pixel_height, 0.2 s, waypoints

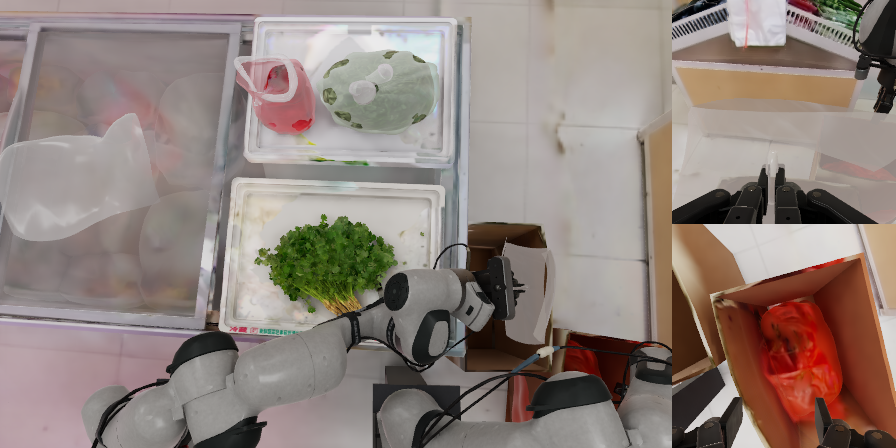R 647 1386 -229, -1 100 0, 92 1 -40, 62. L 317 1144 35, 81 59 3, 5 0 -100, 9. Camera 1403, -8 98 16, 100 8 0

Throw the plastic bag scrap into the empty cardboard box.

R632395016500500500501 L526290211501501504491
